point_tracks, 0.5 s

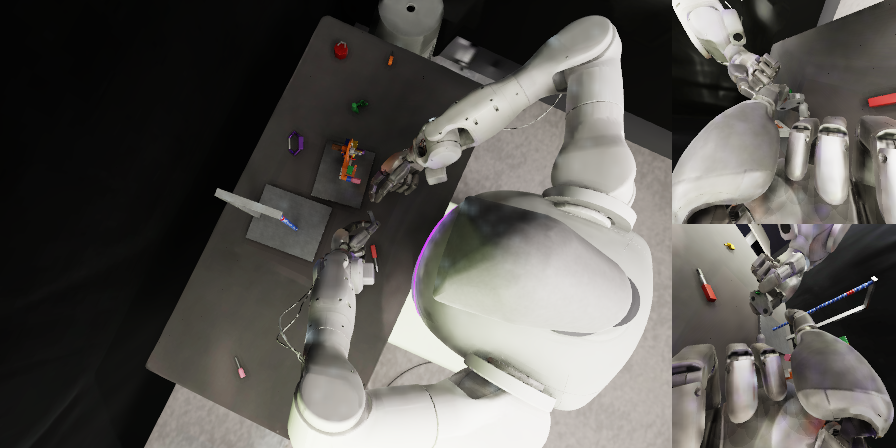R 112 -66 971, -48 88 4, 7 9 -99, 49, tips -58 -57 202, -55 -115 202, -29 -70 100, -9 -76 95, 8 -85 85. L 99 2 975, 82 -43 39, -40 5 91, 27, tips -46 79 194, -45 115 194, -23 78 97, -4 79 90, 17 85 83. Camera 1089, 0 -9 -100
0: (400.3, 158.8, 0.966)
1: (376.0, 198.7, 1.005)
2: (380.8, 199.2, 0.937)
3: (-0.058, -0.057, 0.202)
4: (-0.055, -0.115, 0.202)
5: (-0.029, -0.070, 0.100)
6: (-0.009, -0.076, 0.095)
7: (0.008, -0.085, 0.085)
10: (336.3, 245.0, 0.928)
11: (369.0, 225.2, 0.996)
12: (377.8, 224.4, 0.953)
13: (-0.046, 0.079, 0.194)
14: (-0.045, 0.115, 0.194)
15: (-0.023, 0.078, 0.097)
16: (-0.004, 0.079, 0.090)
17: (0.017, 0.085, 0.083)

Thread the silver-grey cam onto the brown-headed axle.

0: (399.5, 160.9, 0.967)
1: (375.2, 200.6, 1.007)
2: (380.0, 201.2, 0.937)
10: (336.2, 244.9, 0.928)
11: (371.4, 224.9, 0.984)
12: (375.1, 224.6, 0.965)
14: (-0.044, 0.115, 0.194)
